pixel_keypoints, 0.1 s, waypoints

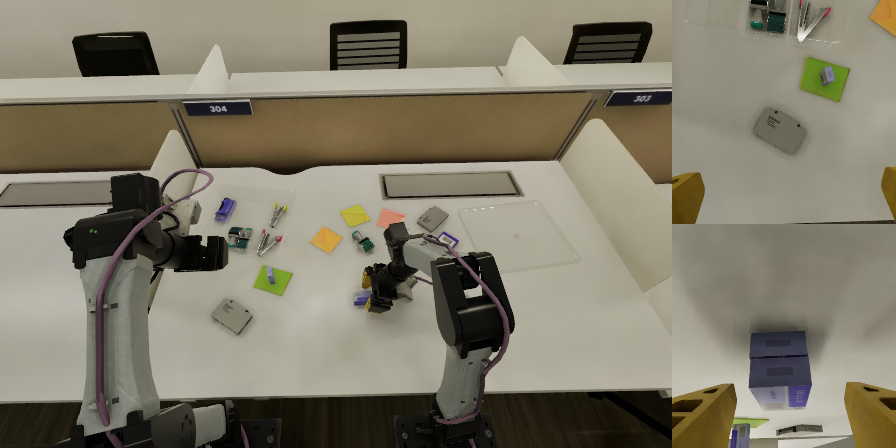R 86 194 895, -49 59 64, 7 76 -65, 58. L -277 64 650, 3 20 98, 100 -4 -2, 91. Camera 858, -2 -62 -78

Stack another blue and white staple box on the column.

R575562460546575472552620467 L327538500390547500331551500
